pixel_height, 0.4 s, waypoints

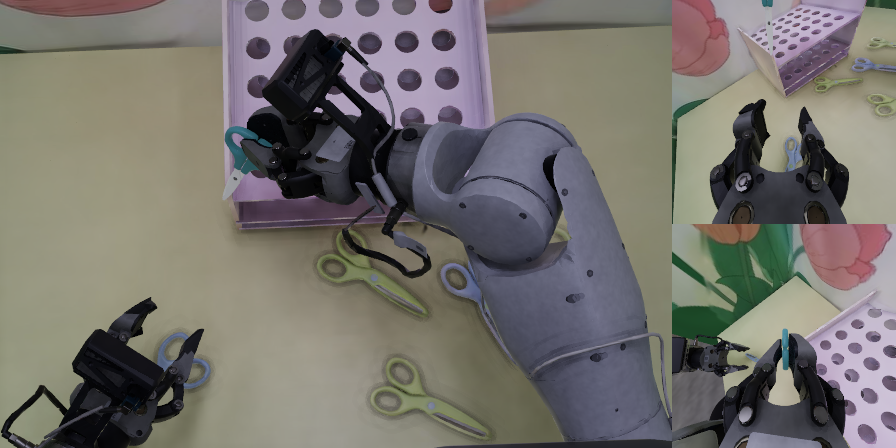R -74 790 285, -87 39 29, 43 34 84, 8. L -158 900 140, 43 29 85, 84 21 -50, 42. Camera 1037, 0 97 26, 100 0 0

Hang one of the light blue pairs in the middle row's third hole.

R277063271516530476492 L136375102460510517501
